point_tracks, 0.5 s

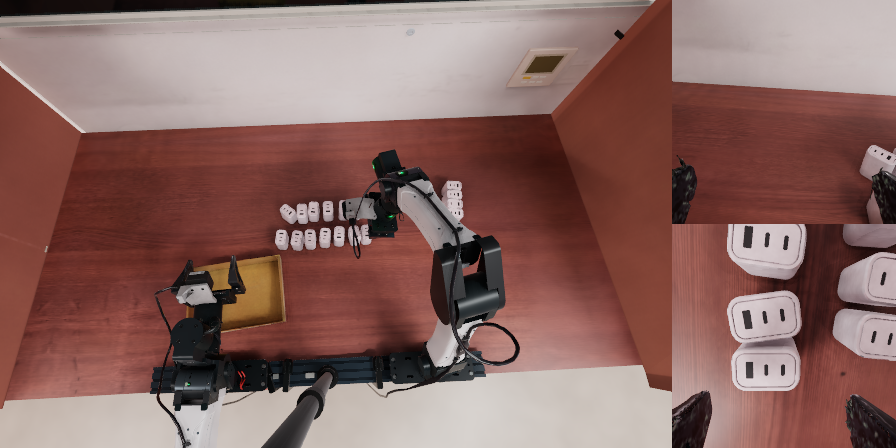R 95 -1 884, -24 34 91, -7 -94 34, 70. L -281 90 744, -10 -89 45, 99 -10 2, 93. Camera 915, 0 -36 -93
0: (388.5, 206.1, 0.776)
1: (373.0, 239.5, 0.869)
2: (369.5, 208.2, 0.900)
10: (207.8, 317.6, 0.690)
11: (236.8, 261.3, 0.745)
12: (186.9, 266.3, 0.743)

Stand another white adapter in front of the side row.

0: (386.4, 210.6, 0.780)
1: (371.2, 245.0, 0.870)
2: (367.1, 213.7, 0.903)
